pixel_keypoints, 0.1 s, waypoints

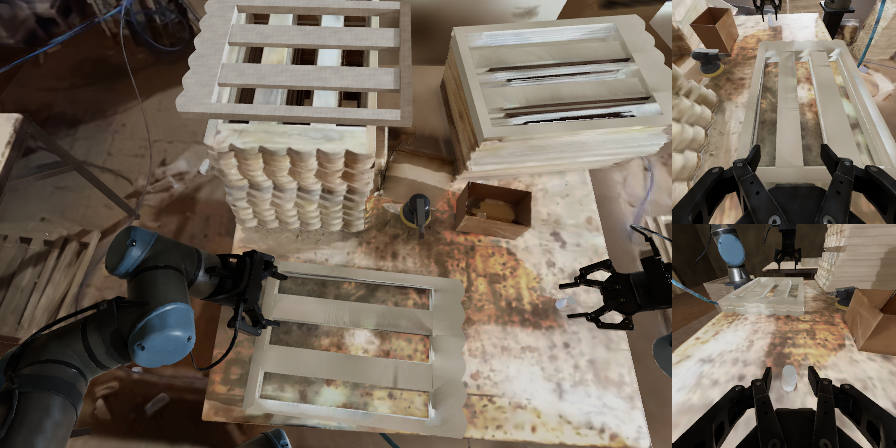R 481 161 792, -82 26 50, -4 -91 41, 58. L -109 152 751, 60 38 71, -11 91 -40, 87. Camera 829, -2 -41 -91

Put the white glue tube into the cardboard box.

R799602504735647503723587506 L398592500442657500450577500
